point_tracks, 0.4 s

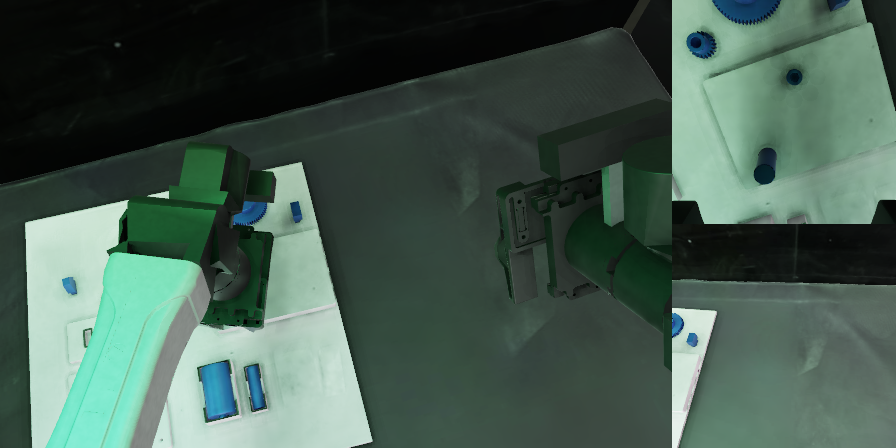R 186 17 563, -23 -37 90, 95 -30 12, 73. L -112 112 691, 5 25 97, 100 7 -7, 33. Camera 757, -2 -42 -91
0: (627.1, 306.8, 0.455)
1: (493.5, 258.3, 0.557)
2: (586.4, 226.8, 0.569)
10: (209.4, 313.2, 0.574)
11: (259.6, 326.3, 0.689)
12: (212.7, 322.7, 0.692)

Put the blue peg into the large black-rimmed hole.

0: (627.1, 306.7, 0.455)
1: (493.5, 258.4, 0.557)
2: (586.3, 227.0, 0.569)
10: (199.5, 299.9, 0.576)
11: (250.3, 310.4, 0.692)
12: (204.2, 306.0, 0.695)
